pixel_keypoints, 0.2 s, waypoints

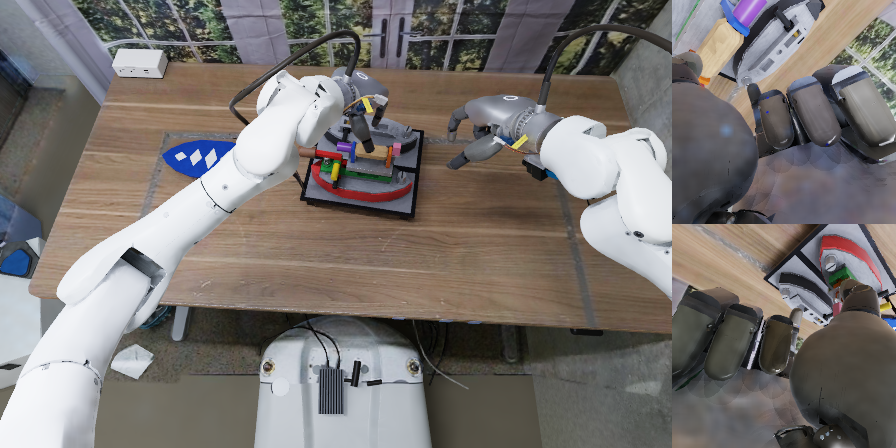R 215 -129 702, -14 41 90, -19 88 -43, 47, tips -72 -135 228, -71 -195 229, -31 -144 132, -12 -150 119, 3 -158 114. L 63 -173 760, -3 41 91, 19 -89 41, 50, tips -73 135 223, -72 196 224, -29 146 128, -12 151 120, 5 160 111. Camera 855, -2 -42 -91

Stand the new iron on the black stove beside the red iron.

R651325502620370503618418499t500500500i500500500r500500500 L538305509533351506528389510t500500500i500500500r500500500
